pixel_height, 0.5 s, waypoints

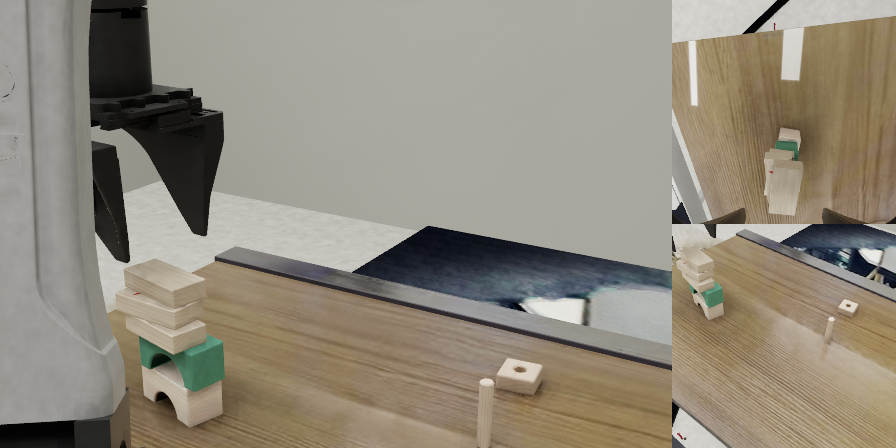R -117 206 595, 0 100 -2, 62 1 79, 66. Camera 337, 0 32 95, 100 0 0

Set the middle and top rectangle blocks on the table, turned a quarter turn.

R160290089500501500500
